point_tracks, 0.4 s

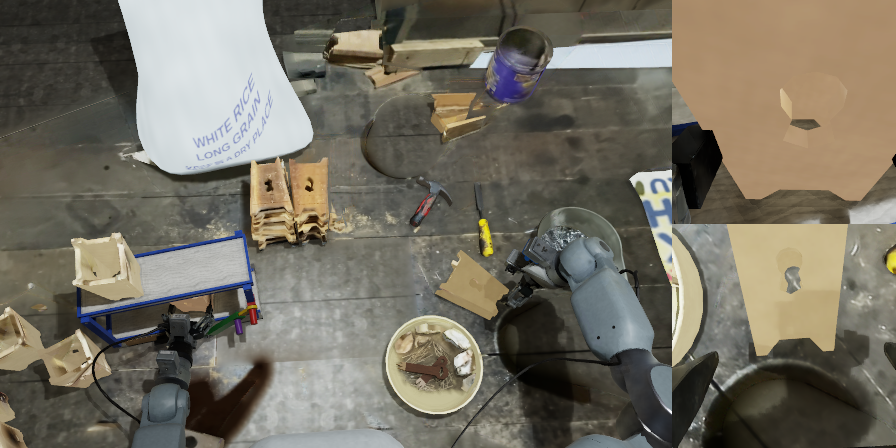R 433 157 1397, -24 28 93, 55 -75 37, 100. L -365 190 1424, 2 -71 70, 100 3 0, 82. Camera 1494, 1 -43 -90
0: (535.4, 277.5, 1.285)
1: (497.5, 305.9, 1.375)
2: (518.3, 267.9, 1.419)
10: (183.7, 338.0, 1.340)
11: (213.7, 298.6, 1.424)
12: (173.9, 297.4, 1.425)

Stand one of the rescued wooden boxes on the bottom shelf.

0: (535.4, 277.5, 1.285)
1: (497.5, 305.9, 1.375)
2: (518.4, 267.9, 1.419)
10: (185.0, 338.7, 1.346)
11: (217.6, 299.6, 1.431)
12: (172.3, 298.4, 1.431)
